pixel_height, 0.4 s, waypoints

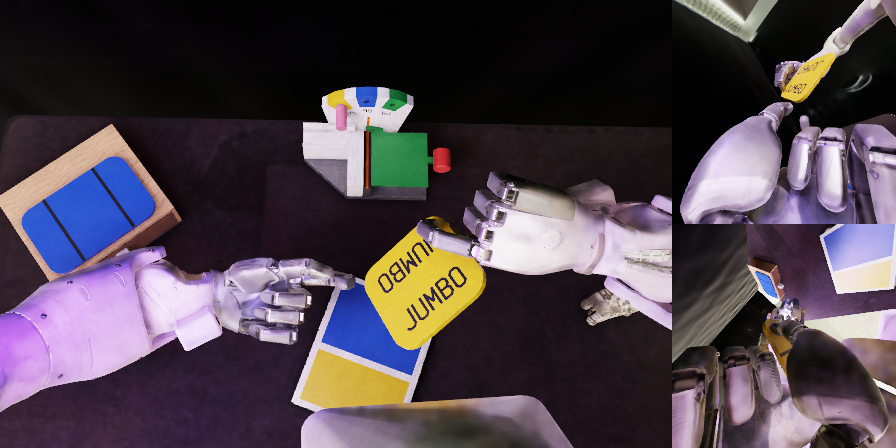R 107 724 243, -70 60 39, 61 79 -13, 4, tips -50 -89 190, -45 -97 190, -28 -77 100, -9 -79 93, 10 -87 83. L -1 791 206, 80 -59 -12, 58 80 -15, 22, tips -48 80 195, -46 109 195, -23 75 103, -3 77 97, 16 85 87. Camera 1050, 0 95 33, 100 0 0

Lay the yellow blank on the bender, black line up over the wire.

R442229321489506508496t500500500 L258269207486450527503t500501500i500499500
